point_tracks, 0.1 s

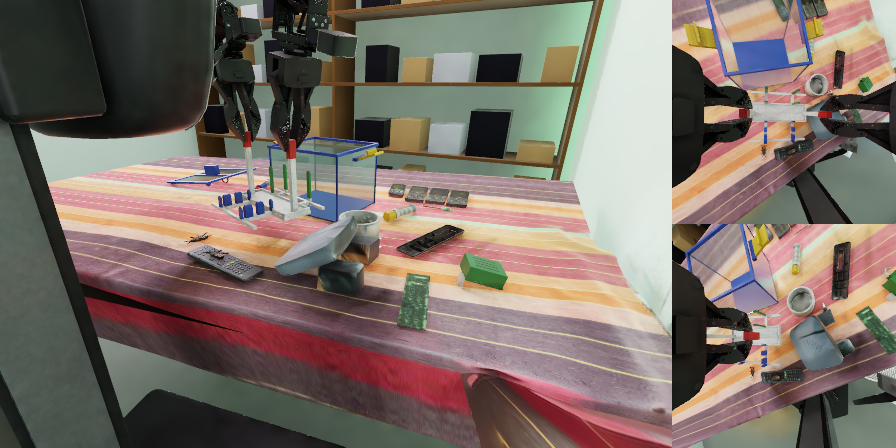R -91 -154 682, -13 85 52, -75 25 -61, 16. L -203 -201 800, 21 97 14, -75 25 -61, 16. Camera 321, 0 -93 -38
0: (293.8, 80.6, 0.620)
1: (297.0, 144.4, 0.693)
2: (281.7, 146.5, 0.671)
10: (234.7, 83.0, 0.782)
11: (240.5, 137.4, 0.789)
12: (254.8, 135.9, 0.810)

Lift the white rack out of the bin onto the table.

0: (293.5, 88.7, 0.623)
1: (293.4, 151.9, 0.691)
2: (285.0, 153.2, 0.679)
10: (235.2, 89.4, 0.787)
11: (244.3, 143.1, 0.798)
12: (252.1, 142.1, 0.810)
